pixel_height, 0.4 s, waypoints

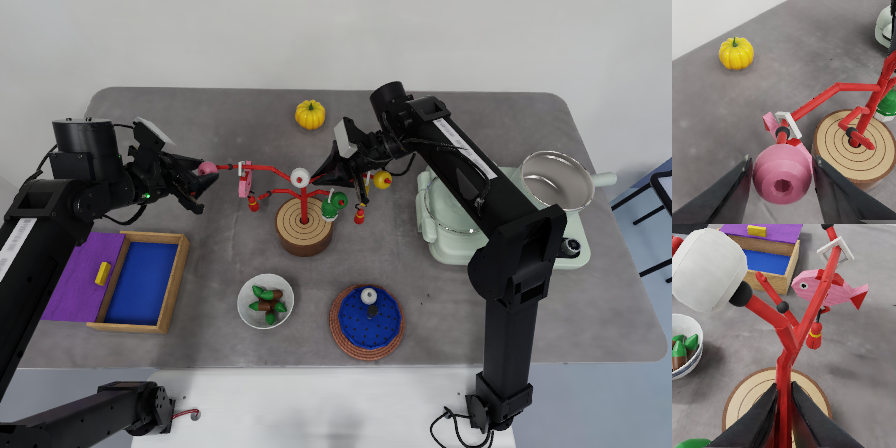R -9 568 392, -82 55 -15, -18 0 98, 8. L -205 514 367, 53 57 62, 75 2 -66, 33. Camera 770, 4 89 46, 100 -4 0

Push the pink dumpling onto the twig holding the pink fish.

R320185185499500493492 L215175238496502499497
